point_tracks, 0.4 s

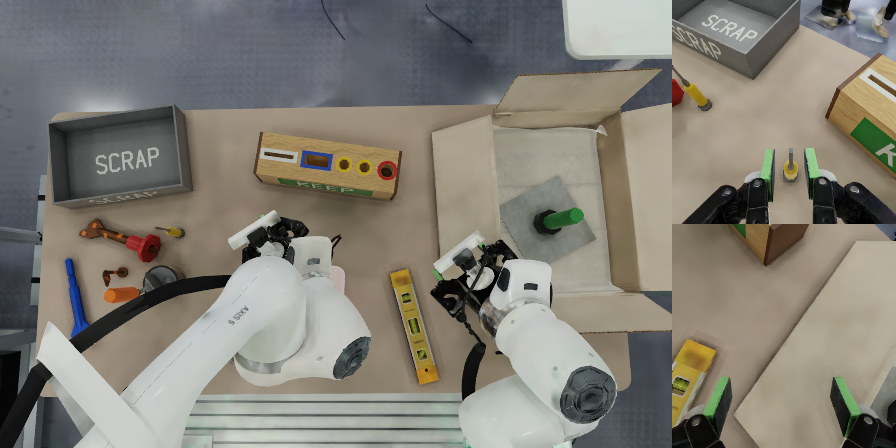R 219 62 795, -20 -40 89, 78 -62 -10, 87. L -145 7 817, -50 -50 71, 75 -66 7, 30. Camera 904, -1 -11 -99
0: (490.0, 293.7, 0.688)
1: (432.5, 275.6, 0.801)
2: (480.0, 240.0, 0.790)
10: (285.7, 264.0, 0.732)
11: (269.0, 219.3, 0.819)
12: (248.7, 236.7, 0.815)

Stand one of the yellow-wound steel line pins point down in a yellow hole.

10: (284.2, 260.9, 0.739)
11: (261.9, 222.1, 0.825)
12: (253.8, 229.0, 0.824)
